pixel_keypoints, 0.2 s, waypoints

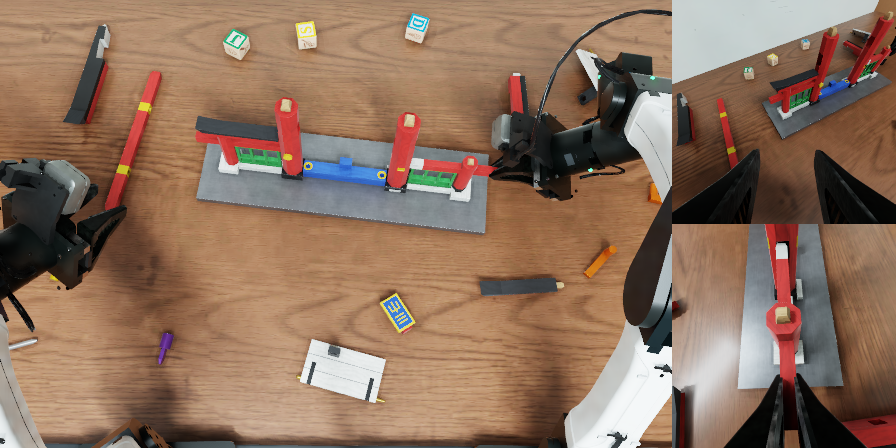R 225 -73 871, -70 17 69, 10 -93 34, 10. L -263 -22 711, 51 -49 71, 80 57 -19, 44. Camera 885, 1 -33 -94

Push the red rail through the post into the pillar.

R746387494663433500664407498 L176554500290496499247445501
